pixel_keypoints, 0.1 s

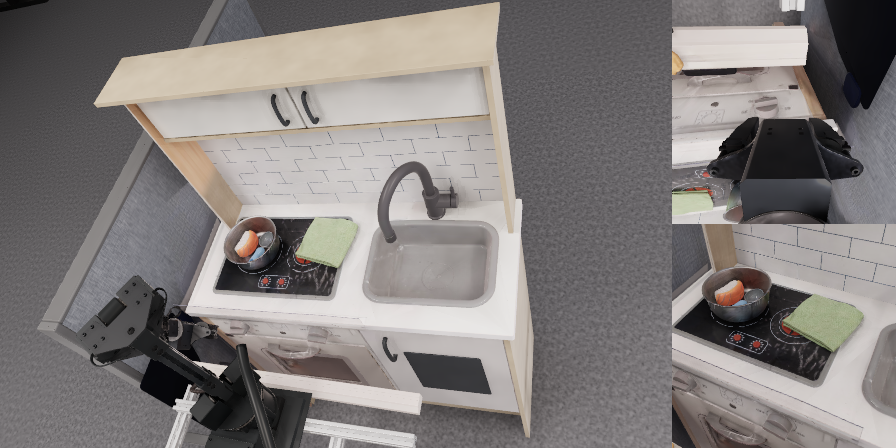R -262 204 1083, 26 21 94, -96 -7 28, 51. Camera 896, -32 -56 -76

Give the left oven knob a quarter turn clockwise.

R330655497381661498345654498
